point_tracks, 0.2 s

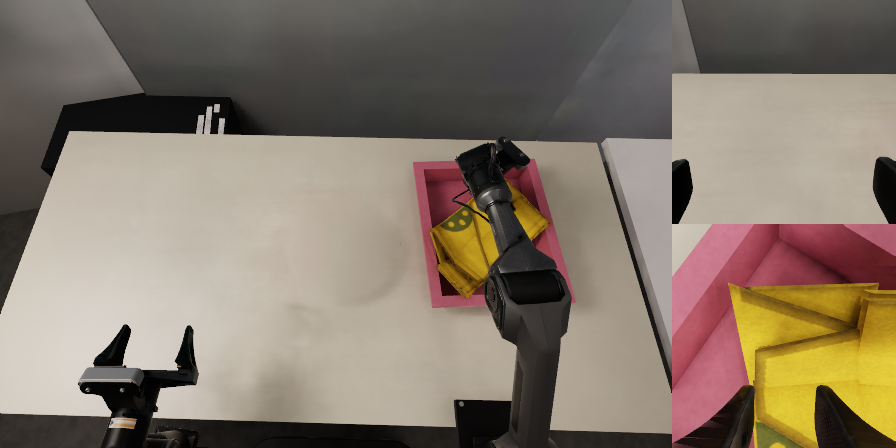R 340 -71 929, 40 17 90, 54 75 -38, 32. L -299 184 692, 2 -78 63, 100 1 -1, 100. Camera 887, 0 -43 -90
0: (483.1, 177.6, 0.821)
1: (479.5, 184.0, 0.939)
2: (495.4, 200.7, 0.919)
10: (133.5, 410.2, 0.616)
11: (192.6, 334.6, 0.691)
12: (121.3, 333.4, 0.692)

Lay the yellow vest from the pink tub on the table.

0: (484.2, 177.4, 0.829)
1: (479.0, 183.5, 0.948)
2: (494.5, 199.9, 0.929)
